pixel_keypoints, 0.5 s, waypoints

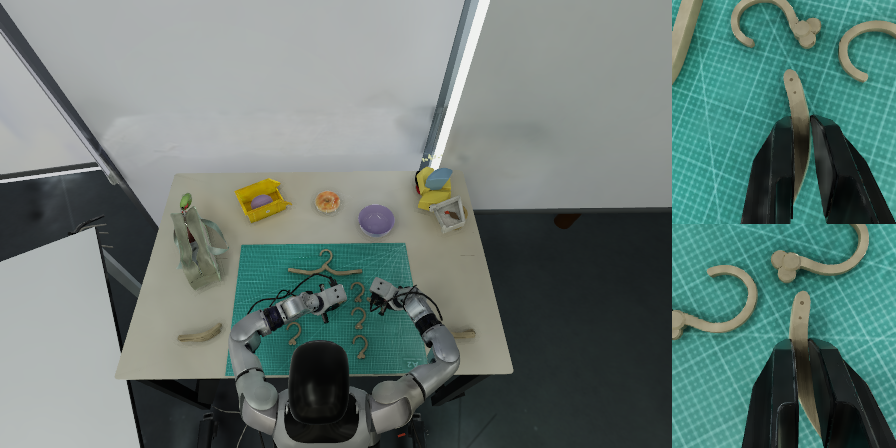R 132 250 1197, -52 24 82, 45 -74 51, 9. L 1 253 1197, 56 17 81, 33 85 -40, 10. Camera 1179, 0 -55 -84

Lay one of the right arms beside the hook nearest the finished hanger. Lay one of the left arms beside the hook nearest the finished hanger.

R565611501539620503541612499 L480617498504621499502612496
